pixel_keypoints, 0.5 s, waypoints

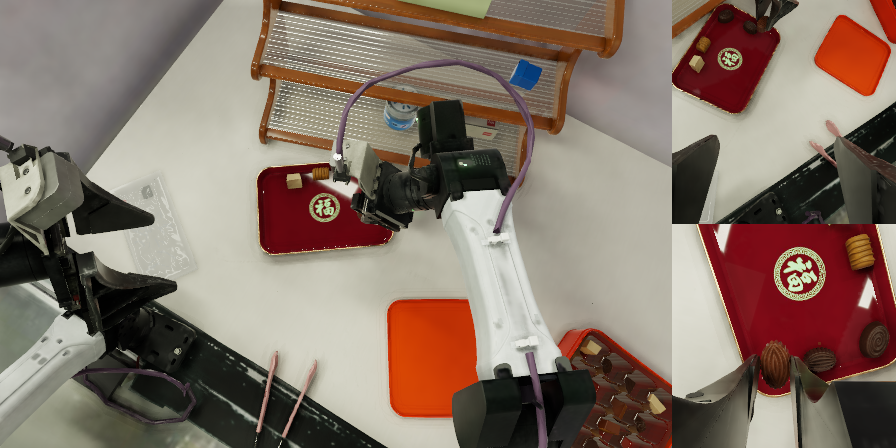R 50 -22 696, -67 9 74, 20 -93 29, 22. L -193 27 451, 84 -19 51, 46 76 -46, 86. Camera 761, 0 -27 -96

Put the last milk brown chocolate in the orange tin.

R688657367611627409624597404 L179583500332601500305482500
